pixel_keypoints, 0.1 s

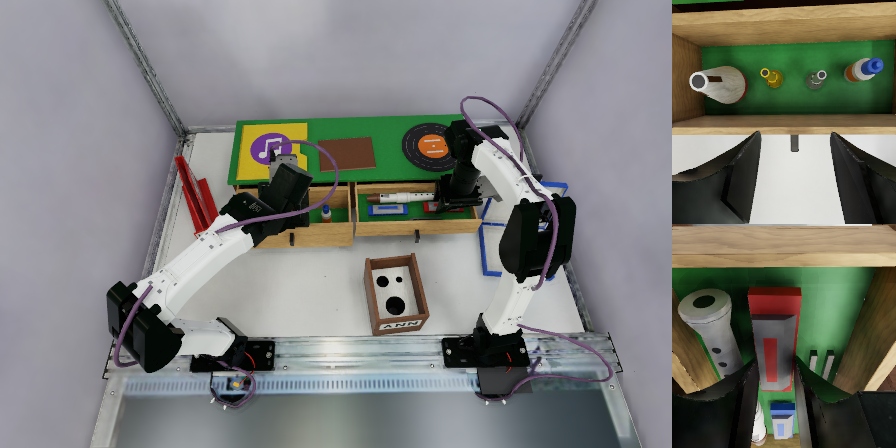R 272 -46 975, 7 50 87, 1 87 -50, 27. L -113 -25 885, -1 -26 97, 100 -1 1, 55. Camera 956, -2 -50 -87

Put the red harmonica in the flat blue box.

R613435493604474485606483498 L446504500466484500438484500
